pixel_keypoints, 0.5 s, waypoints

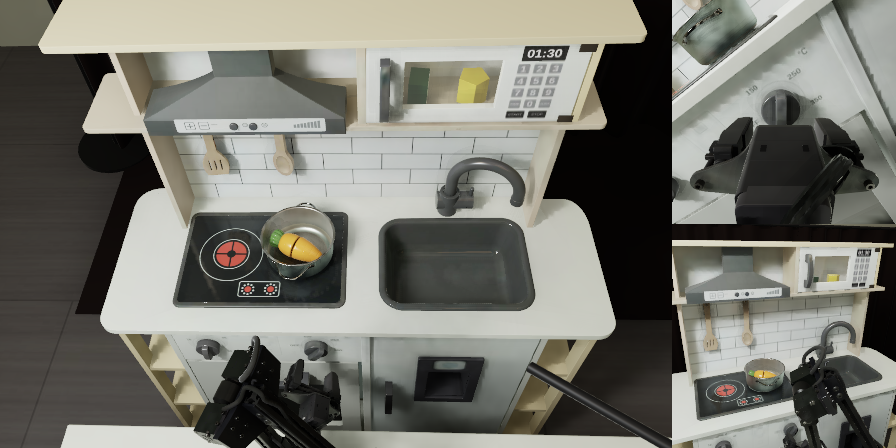R -34 237 954, 8 -72 69, 84 42 34, 51. Camera 830, -5 -61 -79

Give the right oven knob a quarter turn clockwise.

R471811518467697522491713513
